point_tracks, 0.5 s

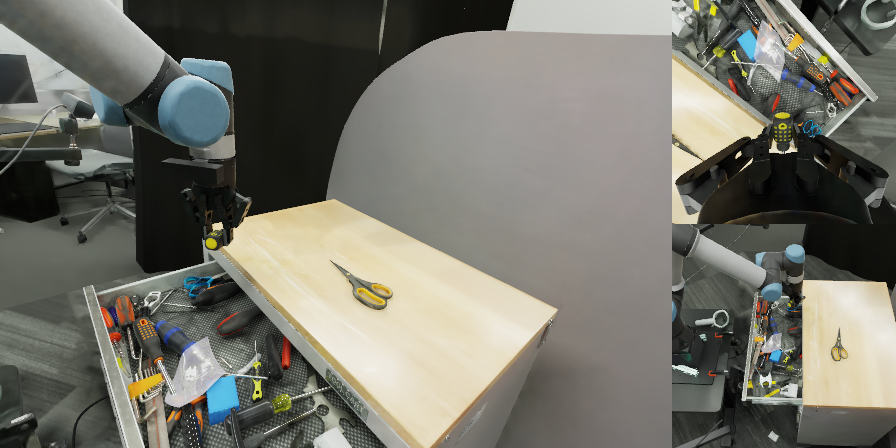R -229 20 639, -9 91 41, -99 -14 10, 29. Camera 390, 9 -91 -41
0: (214.0, 174.5, 0.590)
1: (229.8, 236.4, 0.637)
2: (205.8, 232.8, 0.641)

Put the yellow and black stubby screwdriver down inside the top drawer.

0: (202.3, 209.2, 0.614)
1: (211.8, 263.9, 0.667)
2: (201.1, 265.3, 0.659)
